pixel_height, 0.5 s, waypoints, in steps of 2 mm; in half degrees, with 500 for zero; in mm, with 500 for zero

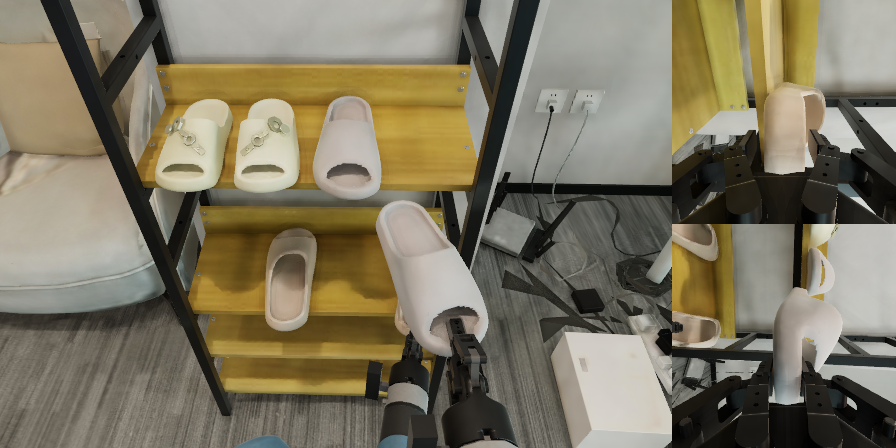R 148 578 346, -2 11 99, -2 -99 11, 21. L 155 906 569, 21 9 97, 2 -100 8, 50. Camera 1401, -1 72 69, 100 1 0

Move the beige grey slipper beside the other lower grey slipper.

R455337412500500500479 L415326248499500500450
